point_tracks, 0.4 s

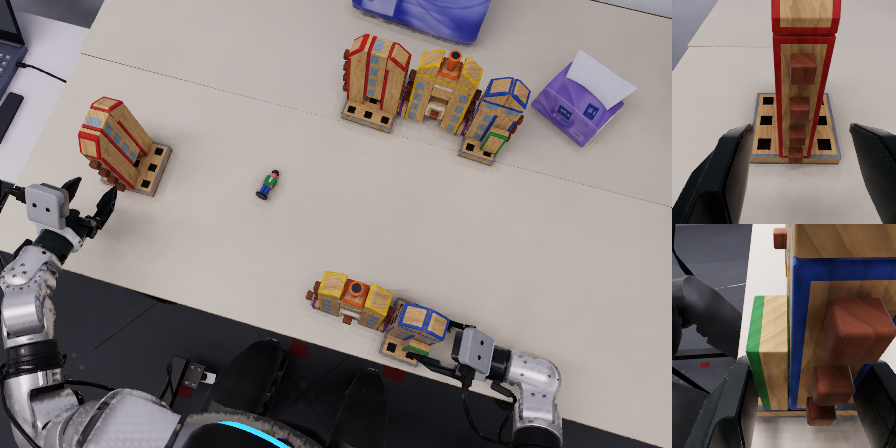R 130 177 793, -88 -21 43, 35 -89 29, 47. L -376 -57 802, 25 -77 58, 96 25 -8, 55. Camera 857, 0 -29 -96
0: (499.6, 364.3, 0.742)
1: (413.7, 360.1, 0.784)
2: (427.0, 318.3, 0.803)
10: (50.2, 249.2, 0.732)
11: (116.9, 193.4, 0.799)
12: (72.1, 181.5, 0.805)

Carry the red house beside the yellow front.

0: (499.6, 364.2, 0.742)
1: (418.1, 346.2, 0.790)
2: (422.8, 331.5, 0.797)
10: (75.3, 230.3, 0.780)
11: (136.3, 179.8, 0.849)
12: (93.2, 168.5, 0.854)
